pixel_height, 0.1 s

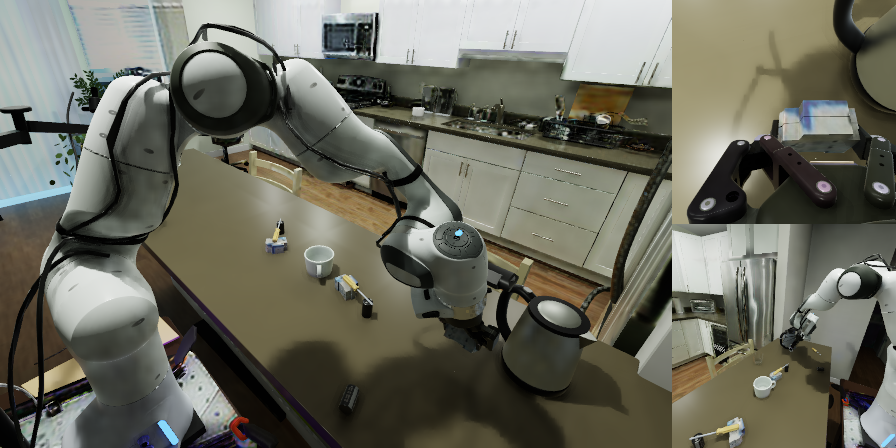R 292 563 507, 31 91 28, 68 -1 -73, 73. Camera 628, 1 49 87, 100 -2 0

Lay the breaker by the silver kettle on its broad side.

R457333064469488532460
